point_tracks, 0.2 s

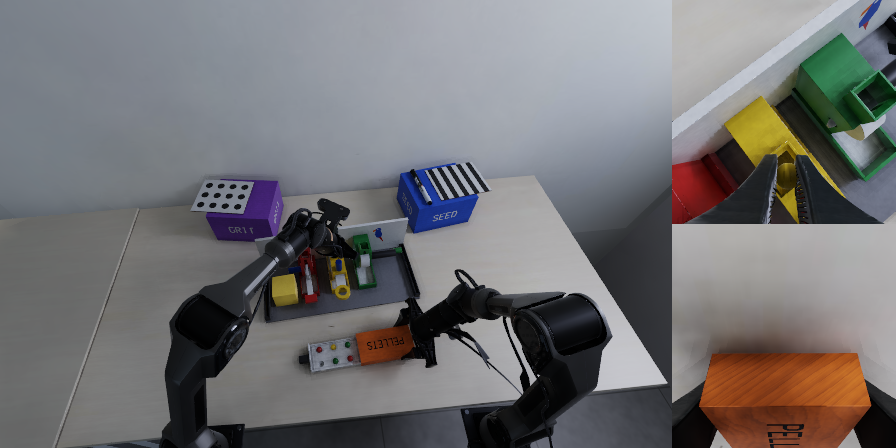R 168 294 852, -47 60 65, 15 78 -61, 72. L -2 59 884, 27 22 94, 86 38 -33, 12. Camera 874, -3 -62 -79
0: (435.1, 321.6, 0.774)
1: (398.5, 323.9, 0.880)
2: (408.5, 360.2, 0.824)
10: (320.9, 238.1, 0.772)
11: (340.5, 249.1, 0.879)
12: (329.8, 244.0, 0.890)

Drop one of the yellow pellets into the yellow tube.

0: (435.2, 321.1, 0.775)
1: (400.6, 328.2, 0.873)
2: (406.5, 353.1, 0.834)
10: (321.5, 239.4, 0.778)
11: (340.2, 249.6, 0.886)
12: (331.0, 245.2, 0.896)
